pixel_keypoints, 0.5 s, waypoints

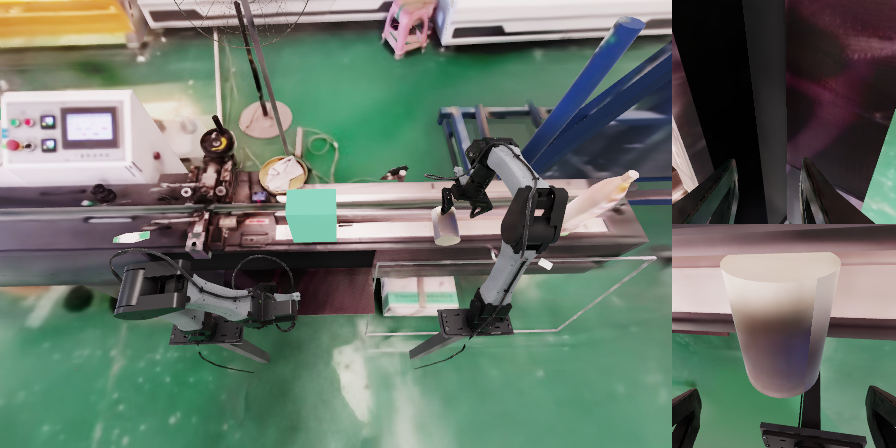R 389 -36 973, -17 66 73, 99 10 14, 98. L -209 211 982, -2 -19 98, 1 98 19, 40. Camera 957, 0 -49 -87

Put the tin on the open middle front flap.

R626471567593503565626509563 L428623500436612501435582499
